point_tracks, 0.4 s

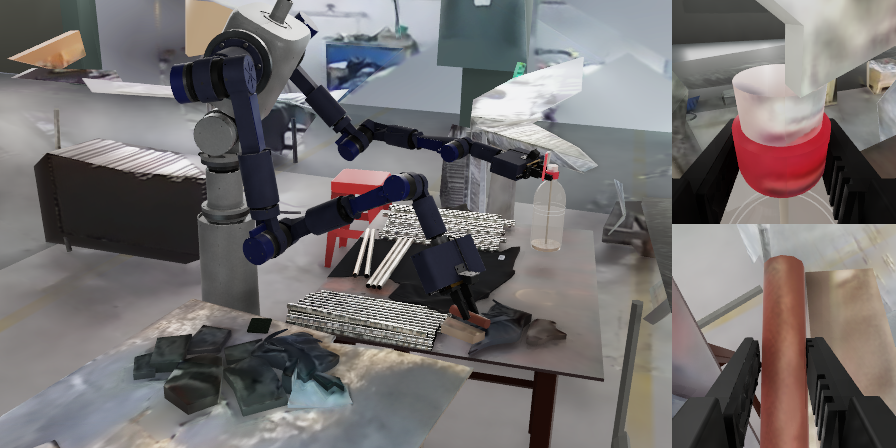R 271 179 1566, 37 92 -13, -76 22 -61, 19. L 588 -133 2099, 73 35 -59, -68 26 -69, 31. Base. Camera 850, 0 -94 -34
0: (446.1, 257.1, 1.581)
1: (475.3, 308.7, 1.578)
2: (462.7, 314.4, 1.554)
10: (513.0, 162.1, 2.169)
11: (546.5, 177.4, 2.081)
12: (555.6, 173.3, 2.116)
base: (0.000, 0.000, 0.000)

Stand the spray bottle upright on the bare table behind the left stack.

0: (458.4, 243.0, 1.662)
1: (486.6, 290.4, 1.667)
2: (482.7, 293.6, 1.652)
10: (517.5, 156.4, 2.240)
11: (554.5, 169.3, 2.170)
12: (557.3, 167.7, 2.184)
